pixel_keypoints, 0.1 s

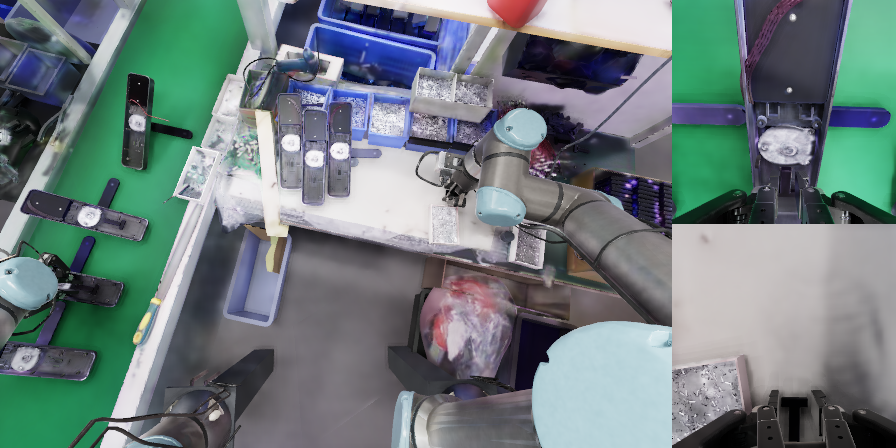R 309 -86 784, -2 24 97, 21 -95 24, 33. L -607 144 657, 7 26 96, 23 -94 24, 18. Camera 746, 2 -24 -97

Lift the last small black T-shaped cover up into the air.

R632427500611469499613438501 L160591414233580431224611428
